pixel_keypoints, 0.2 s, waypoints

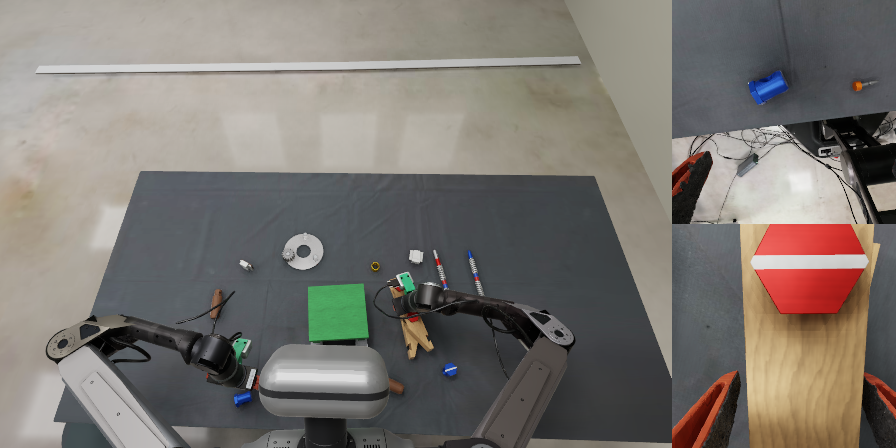R 216 250 1175, -7 26 96, 96 -26 14, 63. L -240 401 956, 5 59 81, 98 12 -15, 99. Camera 1212, -2 -50 -87

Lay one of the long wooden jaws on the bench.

R580618500566623503573620497
